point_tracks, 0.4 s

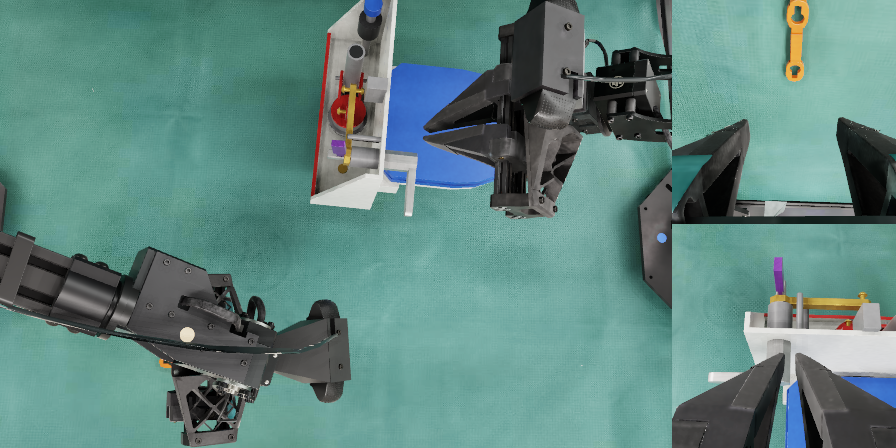R 87 -78 582, -81 4 59, 9 -98 20, 2. L -155 139 696, -39 19 90, 6 98 -18, 49. Camera 801, 4 -20 -98
0: (579.5, 113.9, 0.511)
1: (436.6, 145.7, 0.580)
2: (438.2, 121.3, 0.584)
10: (211.6, 357.7, 0.588)
11: (185.7, 393.7, 0.690)
12: (184.4, 325.1, 0.702)

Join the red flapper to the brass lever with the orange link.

0: (579.7, 113.8, 0.511)
1: (436.7, 145.7, 0.580)
2: (438.3, 121.3, 0.584)
10: (212.3, 359.6, 0.600)
11: (187.3, 396.7, 0.701)
12: (185.2, 328.7, 0.715)
